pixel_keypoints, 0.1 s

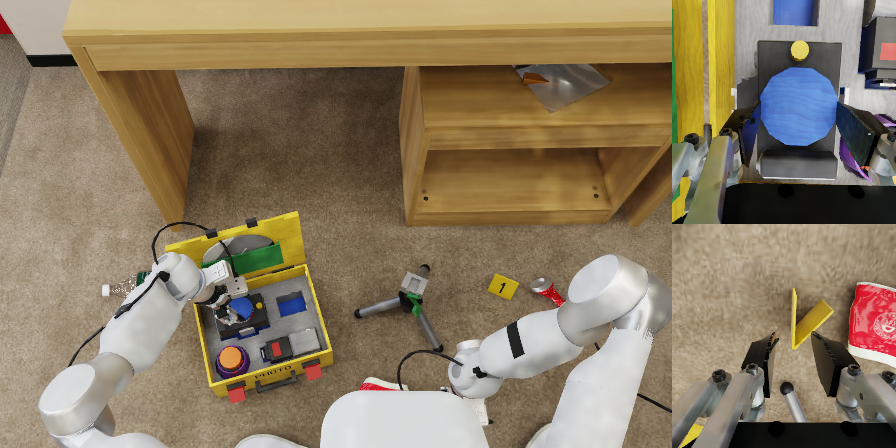R 276 417 1404, 2 46 89, -100 6 -1, 30. L -241 212 1512, 29 36 89, 29 85 -44, 60. Camera 1581, -1 -47 -88

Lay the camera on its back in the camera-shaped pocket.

R626751500627766500608768500 L382609501407643504402612498
